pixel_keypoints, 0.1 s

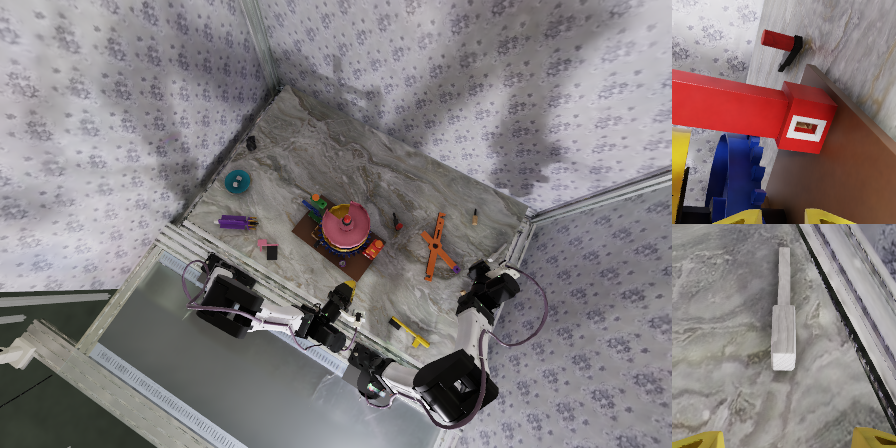R 512 154 854, 60 -34 73, 64 75 -18, 42. L 53 200 841, 63 -68 38, 10 56 82, 13. Camera 942, 0 -23 -97

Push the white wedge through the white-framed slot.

R646596503646560502658577504 L493634500516592495516589505
